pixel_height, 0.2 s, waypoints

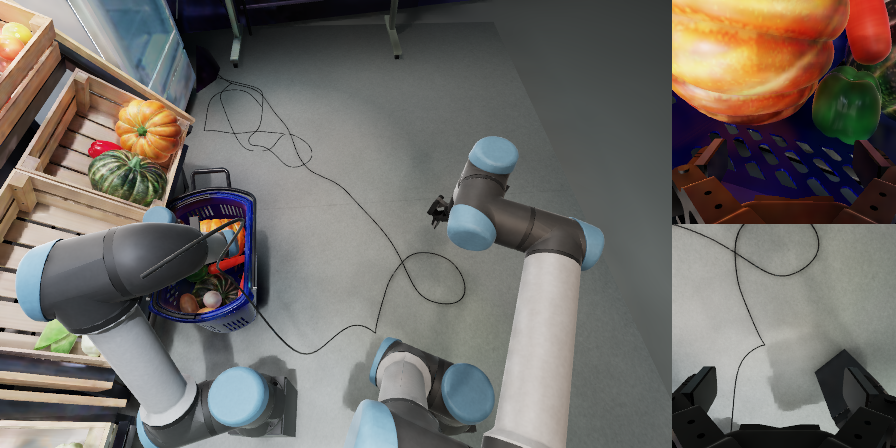R 270 733 431, 2 100 3, 75 1 -66, 85. L -534 1040 575, -18 95 24, 20 27 -94, 85. Camera 1362, -1 84 54, 100 2 0

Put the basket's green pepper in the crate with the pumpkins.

L189267268498491492501
